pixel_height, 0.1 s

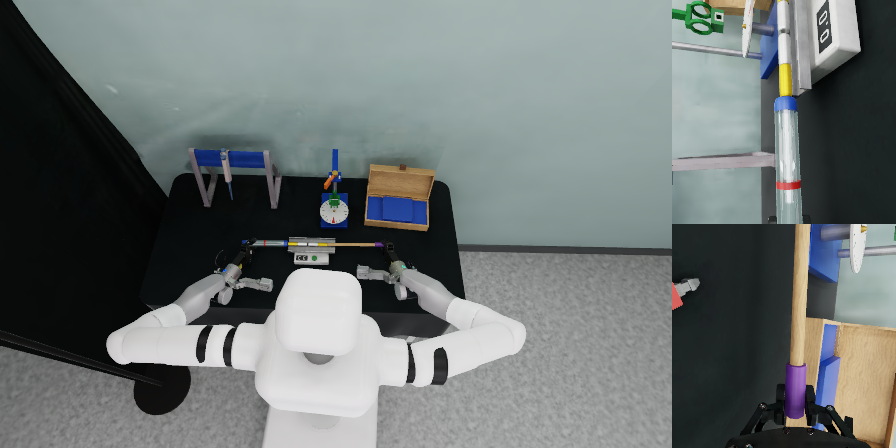R 198 1275 631, -22 47 86, -3 -88 47, 18. L -298 1280 637, 35 29 89, -1 95 -31, 24. Camera 1333, 1 87 49, 100 -1 0

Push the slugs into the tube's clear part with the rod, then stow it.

R382245059500500500487 L254244052500500500481
